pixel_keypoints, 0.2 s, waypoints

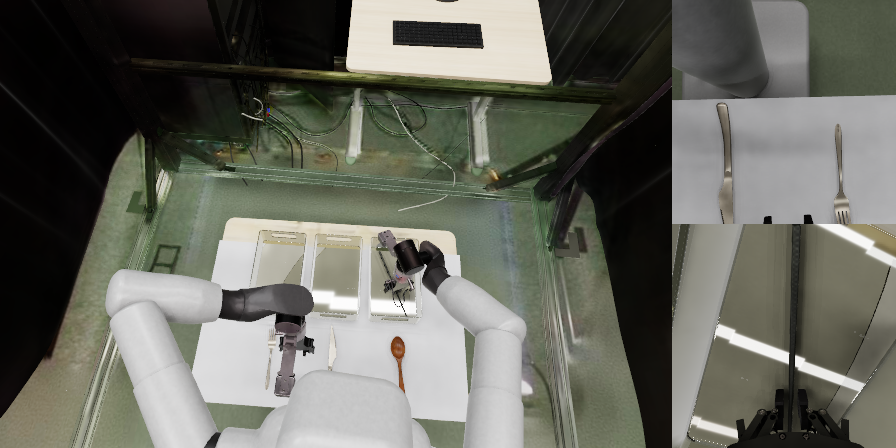R 191 207 1324, 0 46 89, 95 -29 15, 13. L -104 342 1126, -2 60 80, -100 -6 2, 31. Camera 1292, 1 -46 -89

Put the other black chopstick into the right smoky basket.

R567572476554596477569589479 L459663500451687500473690500
